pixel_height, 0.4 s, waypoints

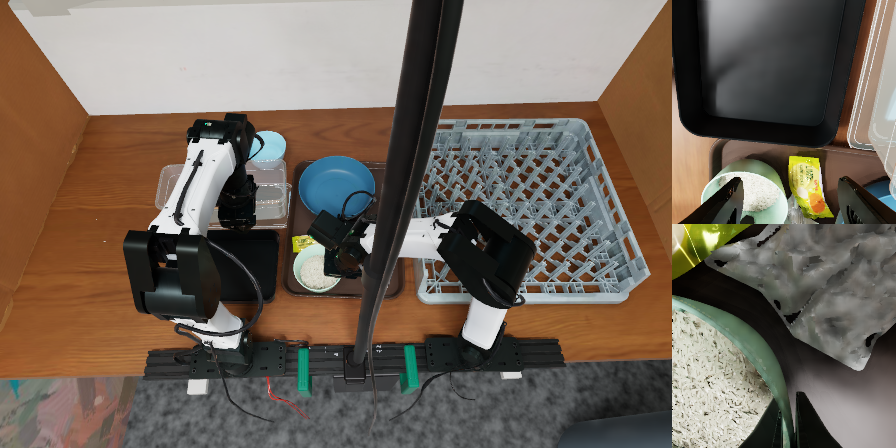R 2 877 378, -15 97 19, 99 16 -3, 5. L -206 726 427, -6 100 -3, -8 3 100, 46. Camera 914, -1 87 50, 100 1 0

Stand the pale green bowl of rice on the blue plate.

R340267042500500500495 L243225196501502500546
